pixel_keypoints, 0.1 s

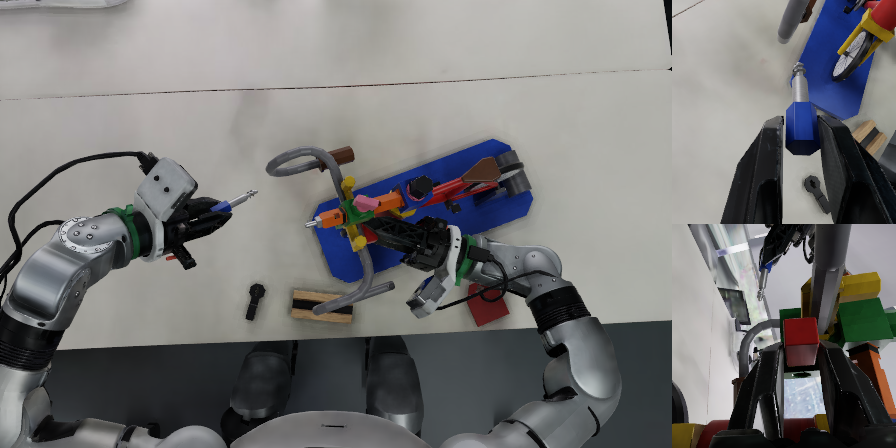R 42 3 694, -95 -29 -14, 21 -23 -95, 16. L -144 -15 692, 68 -24 70, 64 65 -40, 16. Camera 862, -1 -15 -99

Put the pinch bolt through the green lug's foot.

R622545500532507489536501511 L309522496409504487402488481
